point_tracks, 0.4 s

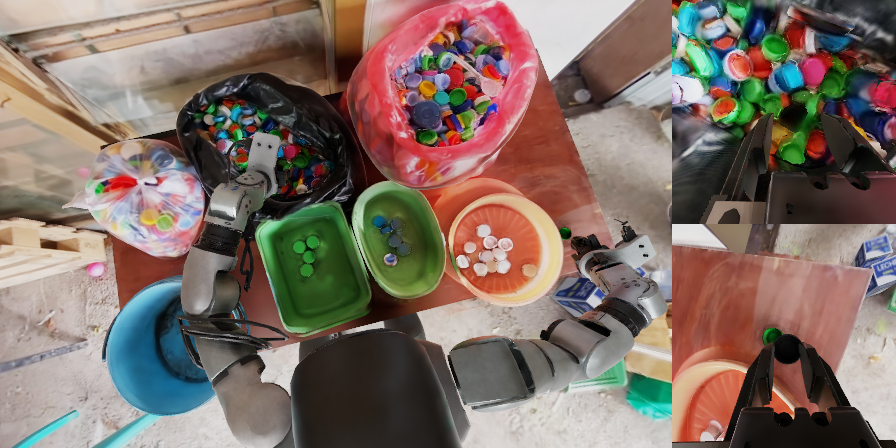R 546 48 680, 32 -33 89, 49 86 14, 24. L -134 -118 669, 11 -39 91, 97 23 -2, 49. Camera 724, 0 -16 -99
0: (604.0, 270.1, 0.573)
1: (575.0, 237.1, 0.677)
2: (582.4, 253.6, 0.683)
10: (256.4, 185.8, 0.560)
11: (290.6, 174.2, 0.669)
12: (260.3, 167.1, 0.670)

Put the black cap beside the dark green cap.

0: (605.6, 271.9, 0.575)
1: (579.5, 242.9, 0.680)
2: (585.4, 255.4, 0.683)
10: (255.6, 184.0, 0.556)
11: (289.9, 172.1, 0.665)
12: (258.9, 164.7, 0.665)
